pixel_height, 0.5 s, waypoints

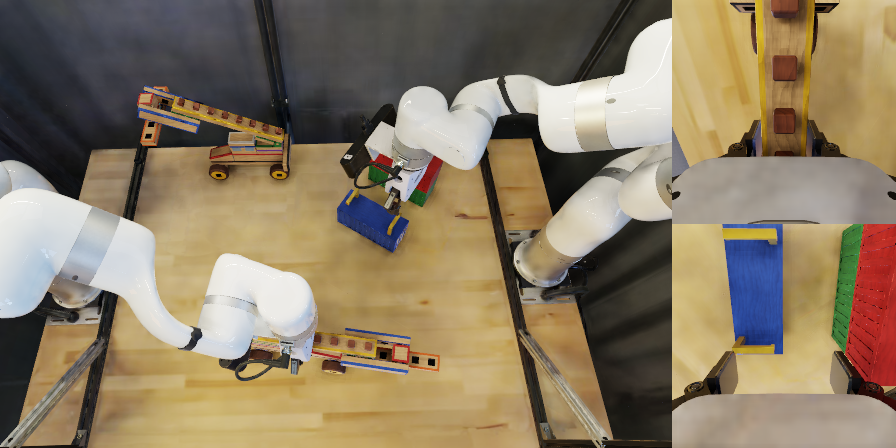R 130 833 474, 0 100 1, 54 -1 84, 80. L -80 867 168, 0 100 0, 14 0 99, 42. Camera 988, -2 90 44, 100 2 0

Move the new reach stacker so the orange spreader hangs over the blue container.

R402196155500500500501 L304341119500500499478
